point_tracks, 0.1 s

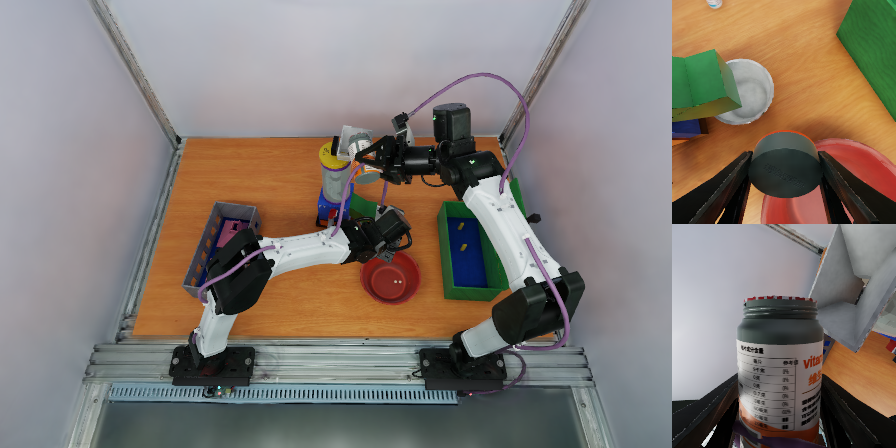R 62 -128 757, -92 -3 40, 38 24 89, 52. L 126 39 967, 32 -6 95, 86 43 -26, 49. Camera 966, -1 -51 -86
0: (424.4, 160.4, 0.709)
1: (360.2, 155.4, 0.725)
2: (370.8, 168.9, 0.789)
10: (373.6, 243.7, 0.854)
11: (395.5, 244.6, 0.958)
12: (372.0, 233.0, 0.976)

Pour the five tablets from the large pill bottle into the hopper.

0: (421.7, 157.3, 0.711)
1: (358.5, 151.3, 0.731)
2: (367.7, 168.9, 0.786)
10: (373.6, 243.7, 0.854)
11: (394.5, 244.1, 0.959)
12: (373.0, 233.5, 0.976)
